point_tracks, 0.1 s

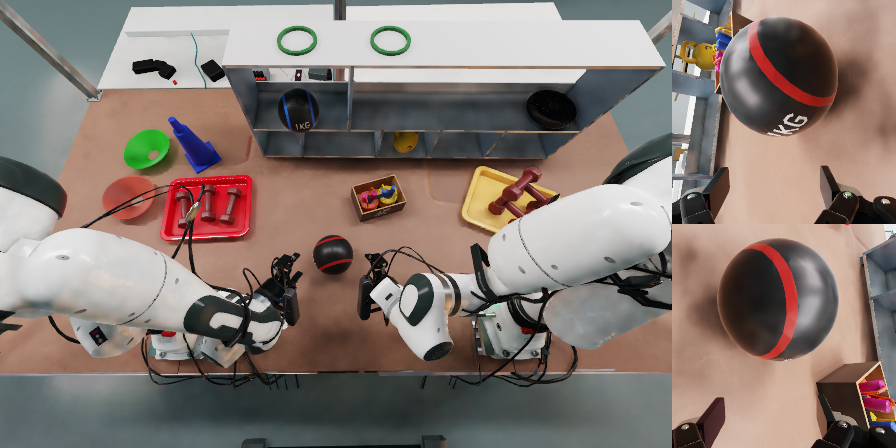R 101 136 841, -33 -38 86, 3 -92 -39, 78. L -122 131 849, 46 -49 74, 2 84 54, 78. Camera 935, -1 -35 -94
0: (385.2, 287.6, 0.738)
1: (365.9, 278.3, 0.860)
2: (368.2, 252.6, 0.822)
10: (275.7, 288.5, 0.760)
11: (300.1, 274.7, 0.876)
12: (297.2, 252.2, 0.822)

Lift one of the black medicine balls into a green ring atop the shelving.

0: (383.9, 287.8, 0.737)
1: (364.1, 278.0, 0.859)
2: (367.0, 252.5, 0.820)
10: (276.3, 288.2, 0.762)
11: (300.5, 274.5, 0.878)
12: (297.6, 252.0, 0.825)
